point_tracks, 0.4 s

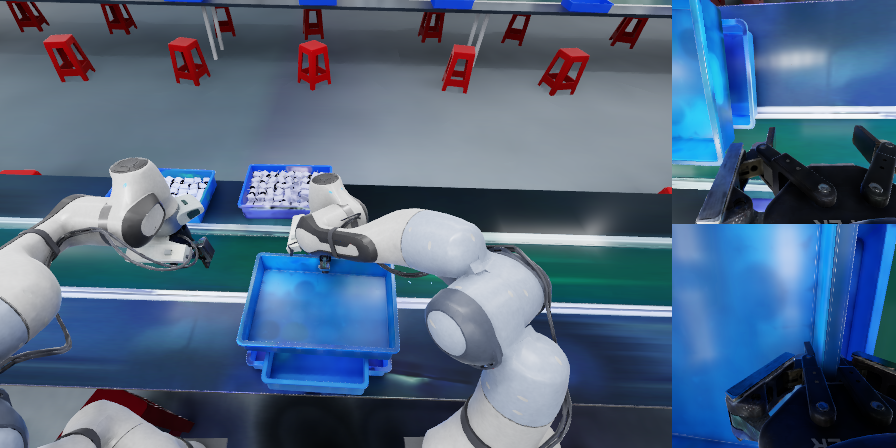R -34 141 1051, -2 74 67, 2 -67 74, 10. L -391 114 905, 4 67 74, -100 0 5, 87. Camera 1078, 2 -67 -74
0: (325.5, 242.0, 0.970)
1: (325.1, 272.3, 1.040)
2: (325.5, 265.1, 1.062)
10: (174.9, 237.6, 0.816)
11: (173.2, 265.9, 0.907)
12: (211.6, 266.0, 0.902)

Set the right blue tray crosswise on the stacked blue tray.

0: (325.7, 242.6, 0.972)
1: (325.0, 277.2, 1.028)
2: (326.0, 261.6, 1.076)
10: (174.8, 237.6, 0.816)
11: (173.0, 265.9, 0.908)
12: (211.7, 266.0, 0.902)
